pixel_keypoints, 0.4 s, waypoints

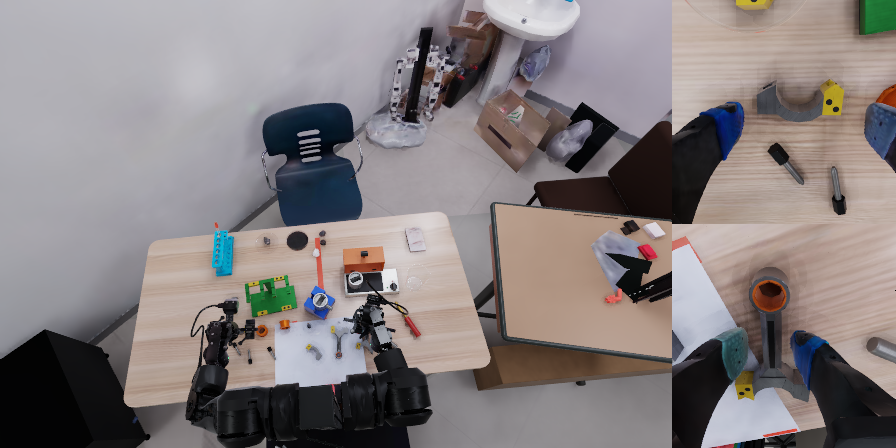R 109 365 1210, 2 50 86, 97 19 -14, 27. L -330 358 1212, 2 25 97, 100 -5 -1, 76. Camera 1251, -2 -50 -87

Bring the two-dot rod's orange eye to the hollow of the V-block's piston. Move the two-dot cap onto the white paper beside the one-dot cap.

R534646504523657504540662503 L395659514421657513390658513
